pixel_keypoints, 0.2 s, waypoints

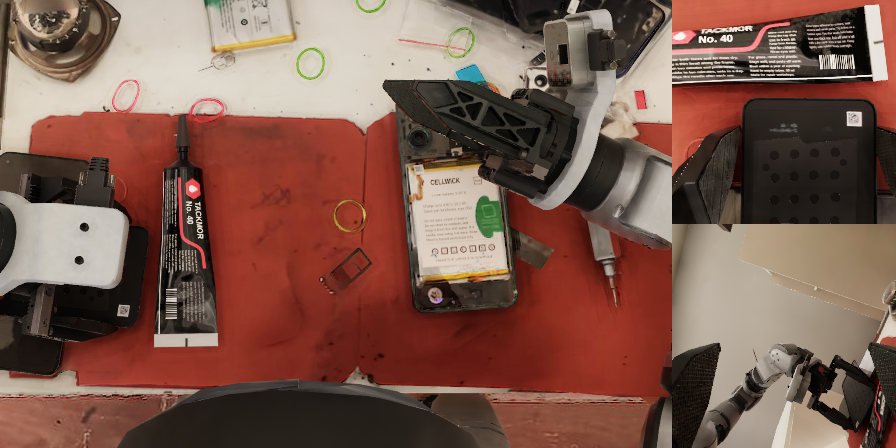R 47 -80 570, -91 -38 -18, -13 -14 98, 82. L -157 36 681, 51 22 83, -9 98 -20, 74. Camera 695, 0 -19 -98

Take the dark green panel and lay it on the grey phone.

R749420500599303495560301503 L146523485277627494287518481
